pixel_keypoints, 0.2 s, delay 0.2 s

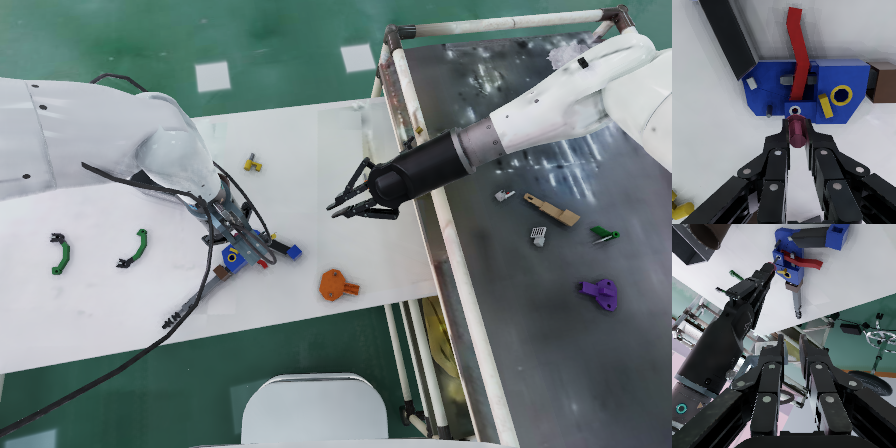R -2 -26 610, -78 34 52, 52 81 26, 12. L -229 28 759, -9 29 95, -70 66 -27, 12. Camera 809, 5 -32 -95

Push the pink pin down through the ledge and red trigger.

R555441500495470501502488499 L390495503399522504406514500
